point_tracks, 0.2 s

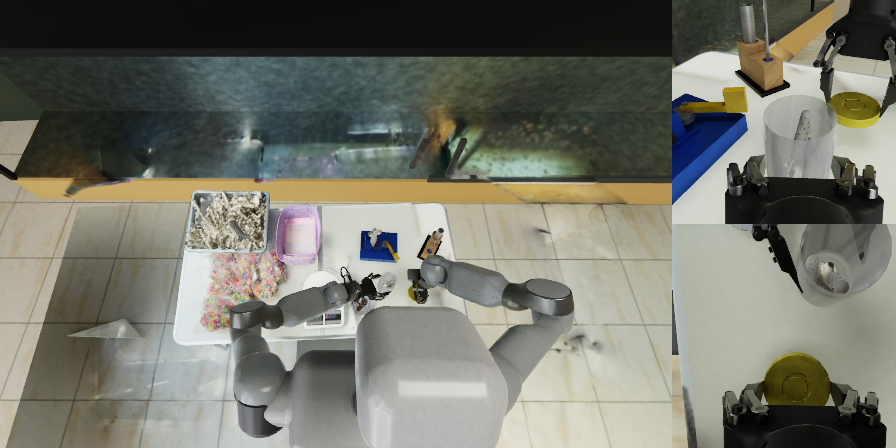R 336 286 1414, 1 45 89, 3 -89 45, 74. L 212 252 1431, 78 -7 62, 39 83 -40, 71. Camera 1448, -1 -42 -91
0: (423.1, 284.5, 1.307)
1: (417.8, 304.3, 1.393)
2: (415.9, 281.9, 1.435)
10: (365.7, 289.3, 1.357)
11: (391.4, 293.9, 1.413)
12: (381.8, 274.4, 1.449)

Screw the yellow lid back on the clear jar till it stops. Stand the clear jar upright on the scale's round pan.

0: (421.6, 276.6, 1.256)
1: (415.7, 293.8, 1.347)
2: (413.8, 280.9, 1.374)
10: (365.7, 289.3, 1.357)
11: (389.2, 289.4, 1.421)
12: (383.9, 278.6, 1.441)
